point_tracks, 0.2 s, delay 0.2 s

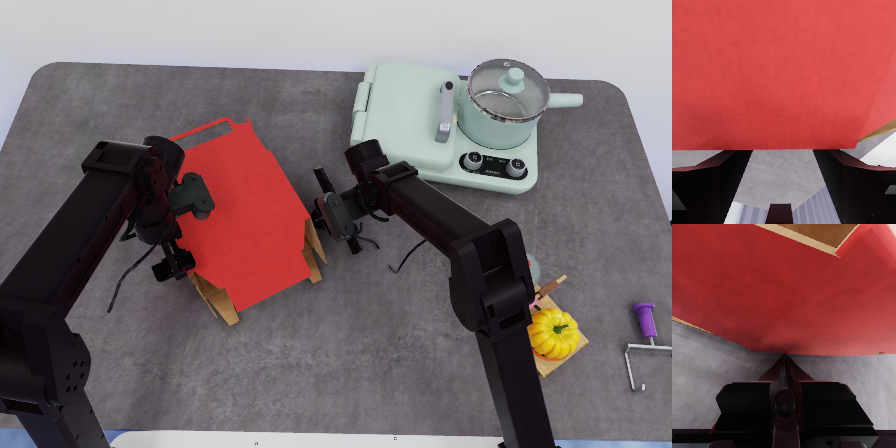R -52 0 950, -74 32 59, -43 -90 -4, 0. L -279 52 819, -8 50 86, 49 77 -41, 70. Camera 850, 3 -48 -88
0: (356.6, 202.4, 0.880)
1: (311.0, 228.7, 0.951)
2: (306.6, 219.3, 0.950)
10: (151.1, 217.8, 0.716)
11: (178.1, 277.0, 0.801)
12: (159.1, 233.9, 0.837)

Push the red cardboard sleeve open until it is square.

0: (357.6, 201.9, 0.879)
1: (311.6, 228.1, 0.950)
2: (307.2, 218.7, 0.949)
10: (150.9, 217.7, 0.715)
11: (178.6, 277.1, 0.800)
12: (159.6, 233.7, 0.836)
